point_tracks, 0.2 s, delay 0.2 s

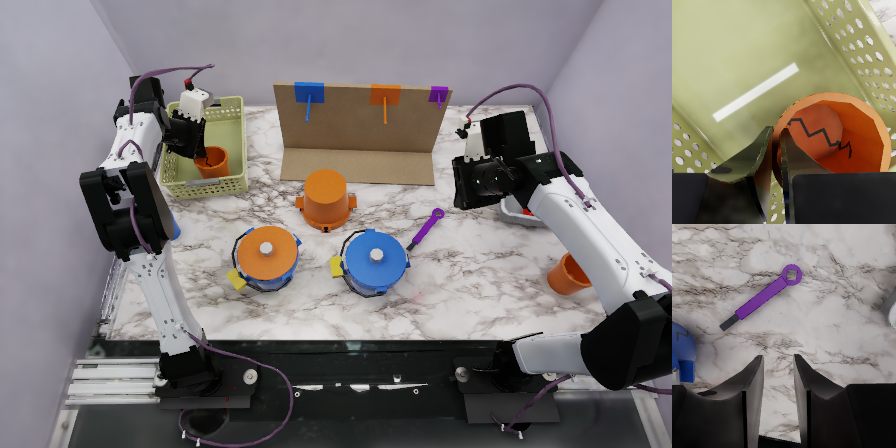R 265 -53 791, -14 -6 99, 97 -21 12, 24. L -343 -187 967, 30 -10 95, 88 41 -24, 8. Camera 852, 0 -49 -87
0: (495.6, 198.0, 0.672)
1: (453.7, 200.4, 0.788)
2: (473.4, 196.1, 0.793)
10: (166.6, 145.8, 0.853)
11: (205.2, 152.3, 0.964)
12: (196.4, 148.3, 0.971)

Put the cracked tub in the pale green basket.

0: (495.6, 198.0, 0.672)
1: (453.6, 200.5, 0.788)
2: (473.5, 196.1, 0.793)
10: (168.6, 147.4, 0.863)
11: (206.0, 153.1, 0.973)
12: (200.0, 150.1, 0.978)
